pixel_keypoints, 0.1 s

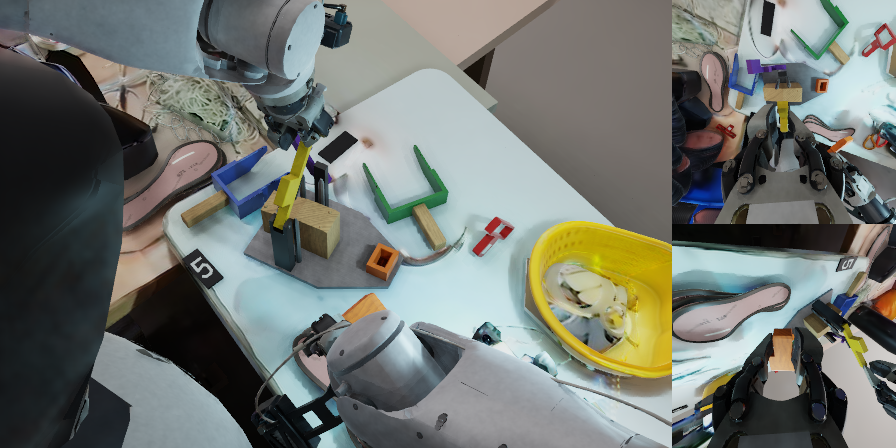R -3 145 863, -22 7 97, -61 -79 -8, 24. L -40 -109 917, 13 32 94, 89 39 -25, 13. Camera 986, 0 -54 -84

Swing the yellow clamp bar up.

R543688479510668479498653477 L425332454460400462440387461
